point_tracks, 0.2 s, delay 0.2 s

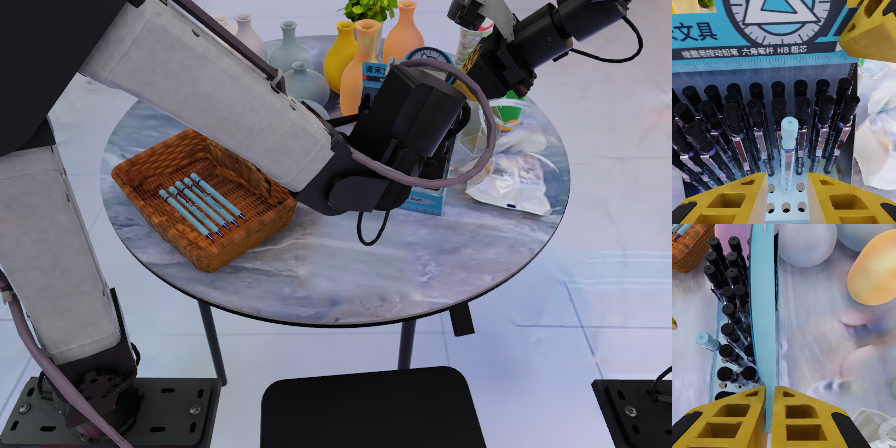R 166 -183 623, -66 31 69, 30 -73 61, 1. L 97 -111 605, 29 -38 88, 95 23 -21, 19. Camera 493, -1 -70 -71
0: (550.3, 31.5, 0.540)
1: (460.9, 89.6, 0.616)
2: (463.2, 80.6, 0.630)
10: (394.8, 162.9, 0.499)
11: (426.8, 140.4, 0.600)
12: (397.2, 134.6, 0.609)

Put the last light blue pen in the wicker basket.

0: (549.7, 32.2, 0.541)
1: (461.9, 90.8, 0.620)
2: (464.2, 82.5, 0.632)
10: (398.5, 154.6, 0.507)
11: (429.3, 133.6, 0.608)
12: (400.1, 128.0, 0.616)
